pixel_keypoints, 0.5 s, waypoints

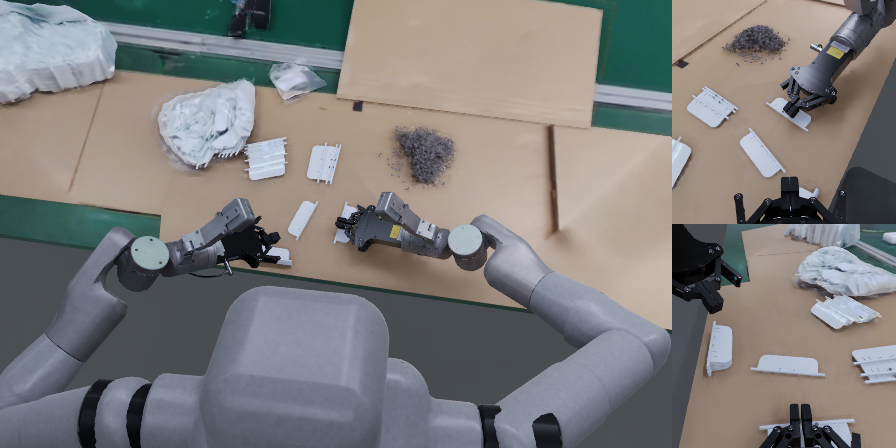R 13 -1 1223, -89 -18 42, 33 -89 31, 3. L -116 27 1148, 74 -15 65, 43 85 -30, 0. Camera 1175, 0 -34 -94

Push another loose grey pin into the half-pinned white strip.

R562518506504507507507495505 L382539500440528500436514500
